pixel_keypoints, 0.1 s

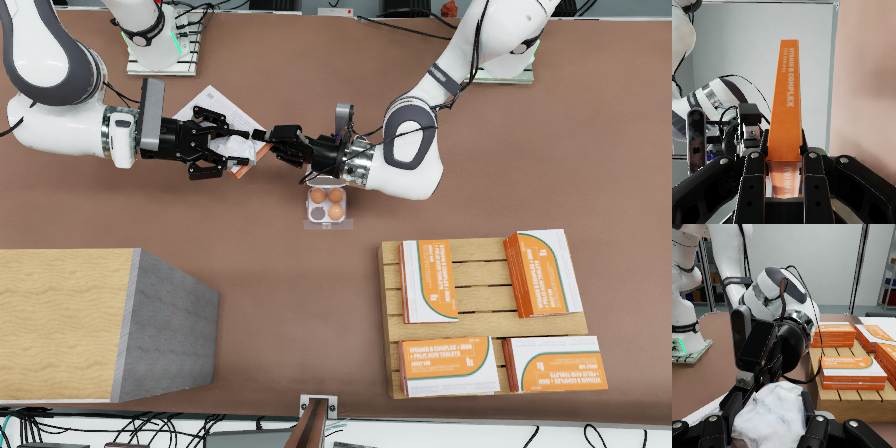R -171 -141 752, 95 6 31, 4 95 -32, 53. L -150 -168 793, -96 -25 6, -2 30 95, 25. Camera 1040, 0 -32 -95

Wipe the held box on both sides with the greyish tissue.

R307336523376341517375363535 L486397499428380485427373516
